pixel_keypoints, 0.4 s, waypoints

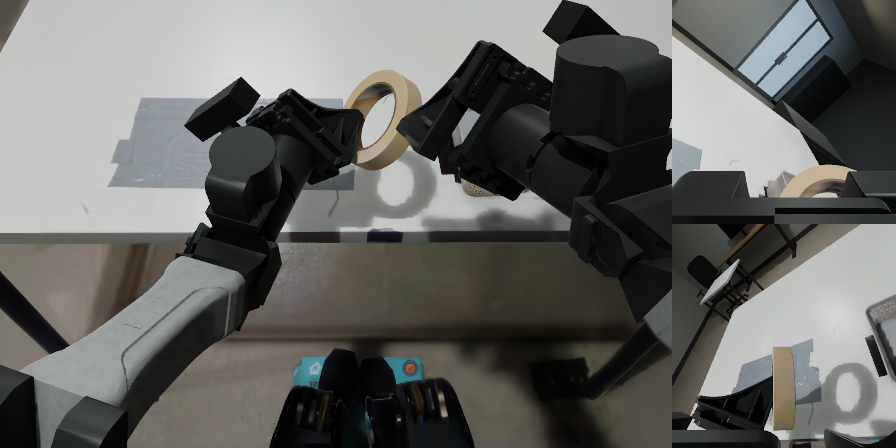R 94 -79 543, -36 -49 79, 79 28 54, 71. L 14 -118 660, 36 -78 51, 65 -18 -74, 22. Camera 611, -1 -58 -81

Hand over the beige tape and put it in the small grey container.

R676459484567343485630393483 L474457487519334495508342471
